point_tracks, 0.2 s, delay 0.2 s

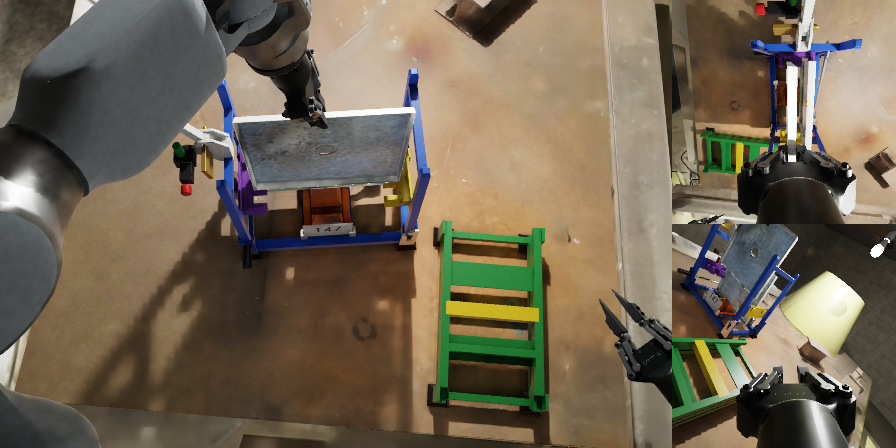R 405 113 942, -41 -73 55, 61 -66 -43, 21. L -19 -137 852, 25 29 92, -6 -95 32, 12. Camera 1149, 0 -32 -95
0: (666.5, 370.1, 0.876)
1: (599.1, 309.1, 0.950)
2: (621.3, 292.0, 0.933)
10: (293.7, 75.7, 0.741)
11: (321.4, 110.6, 0.857)
12: (322.7, 131.8, 0.847)

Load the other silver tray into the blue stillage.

0: (666.6, 370.1, 0.876)
1: (599.2, 309.0, 0.950)
2: (621.3, 292.0, 0.933)
10: (292.5, 82.3, 0.755)
11: (320.3, 119.7, 0.868)
12: (321.2, 133.0, 0.862)
